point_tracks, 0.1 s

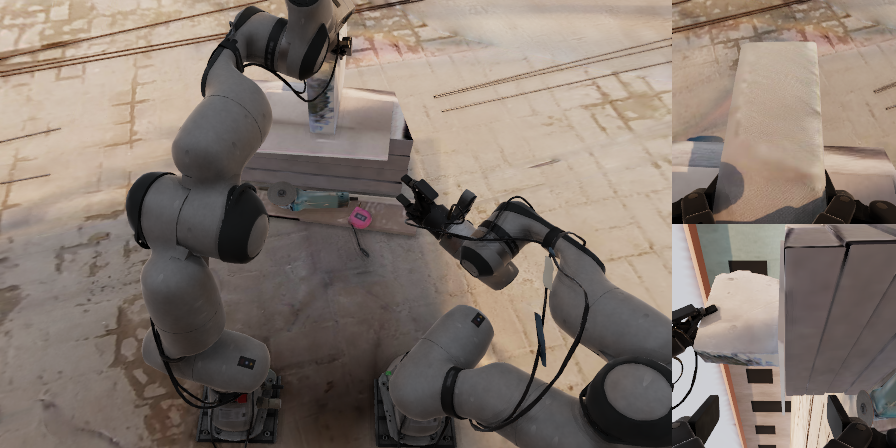R 171 -100 1034, -65 -67 36, 0 48 88, 89. L -24 -448 1033, 10 -10 99, 99 8 -9, 74. Camera 1172, 0 -48 -88
0: (433.8, 216.0, 0.990)
1: (403.4, 174.1, 0.986)
2: (397.5, 197.3, 1.082)
10: (320.9, 38.4, 0.914)
11: (344.6, 56.1, 1.029)
12: (309.5, 54.6, 1.037)

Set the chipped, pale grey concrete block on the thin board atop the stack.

0: (433.8, 216.0, 0.990)
1: (403.4, 174.1, 0.986)
2: (397.4, 197.3, 1.082)
10: (319.8, 40.7, 0.910)
11: (335.8, 58.4, 1.027)
12: (315.6, 57.4, 1.031)
